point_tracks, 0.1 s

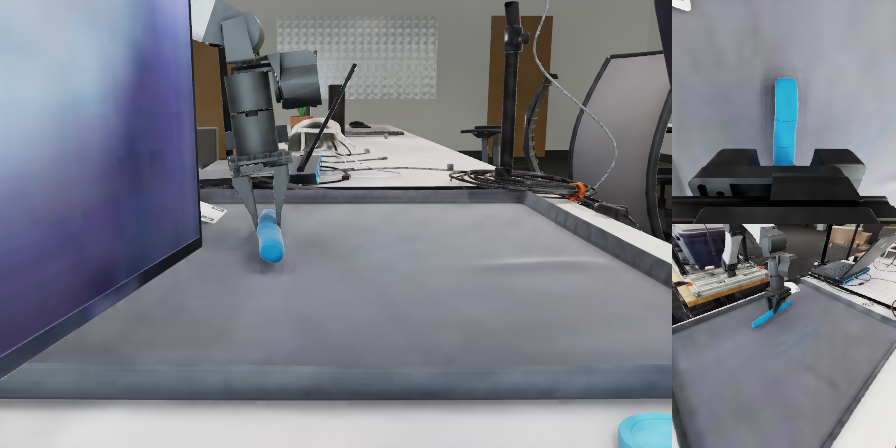R -87 1 818, 13 98 18, 99 -14 8, 22. Camera 193, 0 -98 -19
0: (253.8, 130.9, 0.797)
1: (251.3, 227.2, 0.816)
2: (284.2, 222.5, 0.820)

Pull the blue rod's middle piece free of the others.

0: (230.9, 108.9, 0.777)
1: (232.9, 208.6, 0.791)
2: (265.2, 203.1, 0.789)
